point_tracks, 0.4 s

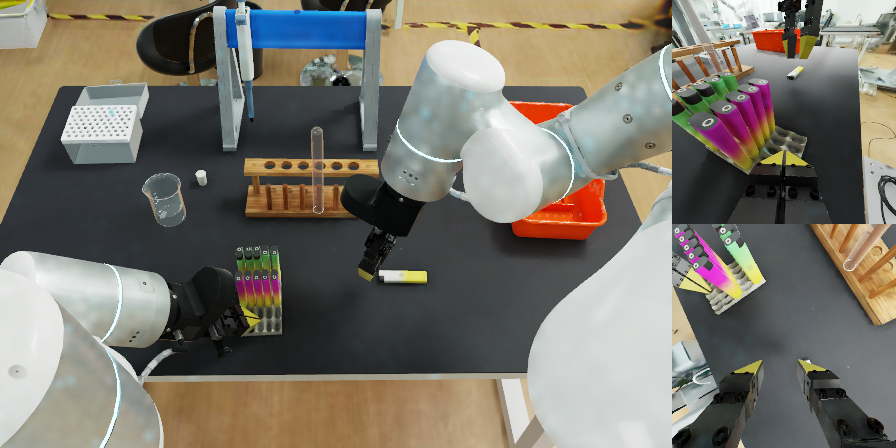R 57 66 963, -25 68 69, 46 -55 70, 42. L -135 155 953, 62 20 76, 44 71 -55, 0. Camera 859, 1 -63 -78
0: (395.8, 213.5, 0.880)
1: (363.8, 277.3, 0.941)
2: (379.9, 254.1, 0.984)
10: (189.3, 316.0, 0.863)
11: (252.9, 327.6, 0.948)
12: (248.3, 317.5, 0.959)

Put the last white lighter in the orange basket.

0: (409.8, 215.4, 0.899)
1: (401.1, 278.8, 0.971)
2: (401.0, 248.2, 1.011)
